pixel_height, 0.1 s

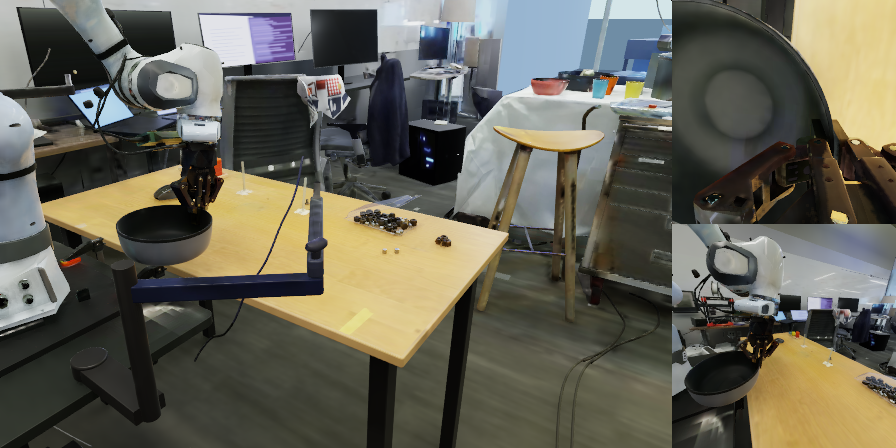R -295 392 964, -9 99 -14, 48 16 86, 6. Camera 501, 0 39 92, 100 0 0

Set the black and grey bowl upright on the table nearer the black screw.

R208209112500482499494
